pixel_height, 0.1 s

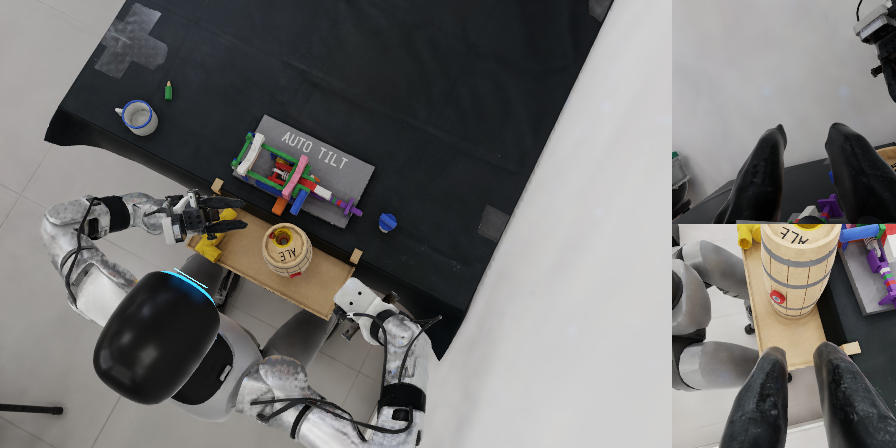R 18 1069 75, -54 72 44, 63 0 77, 17. L -161 1033 210, 90 -43 -6, 15 44 -89, 25. Camera 1220, 0 98 19, 100 0 0

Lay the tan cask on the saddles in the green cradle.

R345298151500500500501 L239219188514513501501
